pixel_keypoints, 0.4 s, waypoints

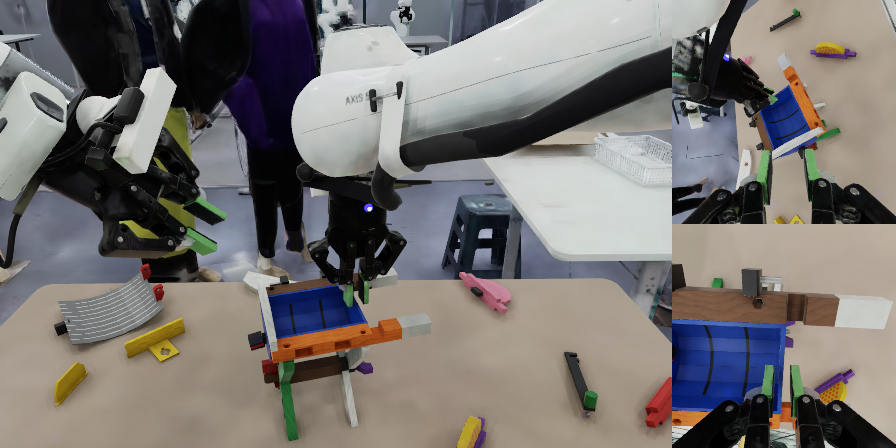R 28 98 690, 0 90 44, 96 -12 25, 17. L -130 6 504, 64 47 61, -11 84 -53, 31. Camera 567, -2 -90 -44

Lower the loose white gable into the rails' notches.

R523467486510590488532585486 L262413500367538502377481498
